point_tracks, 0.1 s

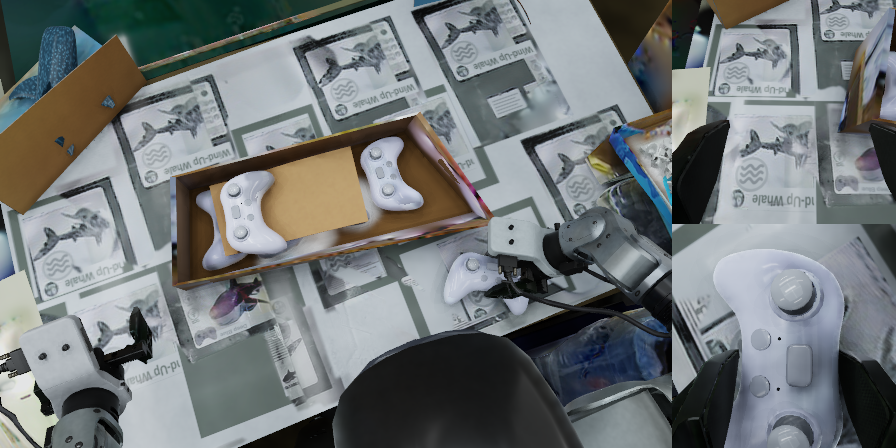R 220 71 758, -54 34 77, 15 -86 49, 51. L -260 115 587, -29 -53 80, 94 -33 12, 81. Camera 771, 0 -27 -96
0: (565.2, 248.5, 0.665)
1: (491.2, 297.7, 0.740)
2: (491.7, 252.0, 0.775)
10: (90.4, 418.5, 0.491)
11: (143.9, 312.7, 0.593)
12: (52.9, 345.1, 0.581)

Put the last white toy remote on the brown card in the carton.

0: (564.0, 250.3, 0.666)
1: (490.0, 286.0, 0.750)
2: (490.2, 266.0, 0.766)
10: (90.6, 418.4, 0.491)
11: (144.4, 312.5, 0.593)
12: (52.8, 345.1, 0.581)
